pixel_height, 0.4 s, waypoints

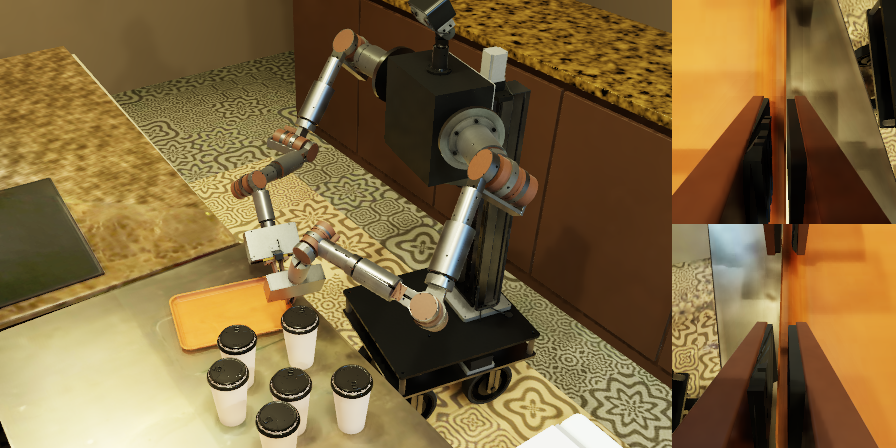R -150 1301 1637, 24 70 -67, -94 0 -34, 5. L -124 1305 1561, -17 86 47, 94 0 34, 6. Base. Camera 1338, 0 56 83, 100 0 0

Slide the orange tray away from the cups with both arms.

R280279035501500501498 L289299030499501500495 B500500500
